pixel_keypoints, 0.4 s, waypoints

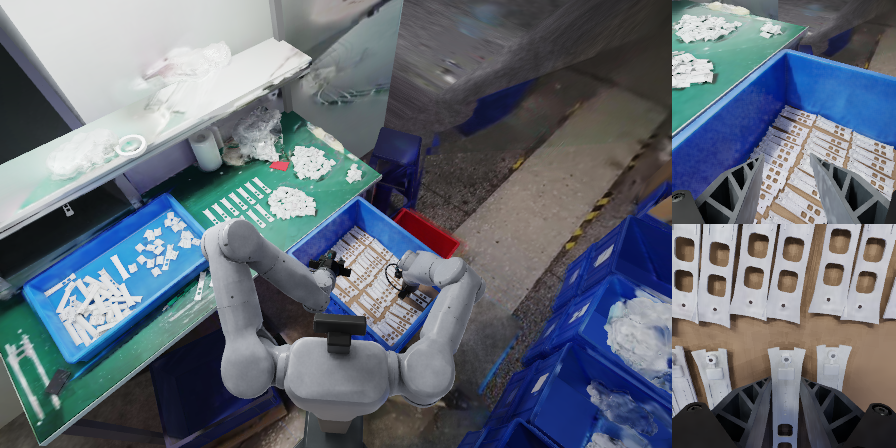R 304 290 1488, 9 56 82, 64 -66 38, 18. L -2 121 1262, 20 -33 92, 97 22 -13, 33. Camera 1506, 1 -56 -83

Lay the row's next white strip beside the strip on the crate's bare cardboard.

R575582492569609490576595494 L492574500508554499491548501
